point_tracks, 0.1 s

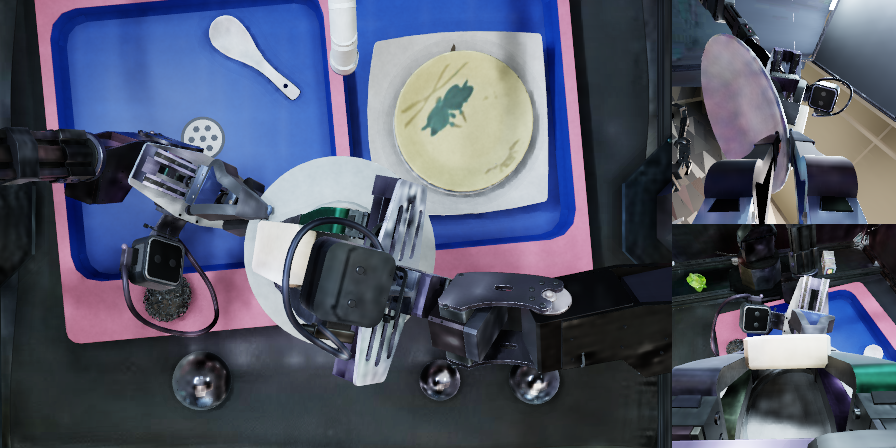R -41 23 552, -80 -20 56, 23 -97 -2, 35. L -62 -7 586, 65 31 -69, -62 -30 -72, 5. Camera 859, 1 1 -100
0: (413.7, 289.8, 0.485)
1: (278.6, 285.3, 0.552)
2: (293.9, 219.7, 0.551)
10: (194.8, 178.7, 0.669)
11: (254.9, 210.9, 0.577)
12: (274.9, 219.8, 0.595)

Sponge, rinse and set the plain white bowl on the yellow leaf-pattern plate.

0: (429.5, 291.5, 0.460)
1: (291.3, 265.1, 0.527)
2: (297.3, 240.2, 0.527)
10: (191.8, 177.1, 0.663)
11: (251.4, 209.9, 0.572)
12: (268.1, 217.3, 0.586)
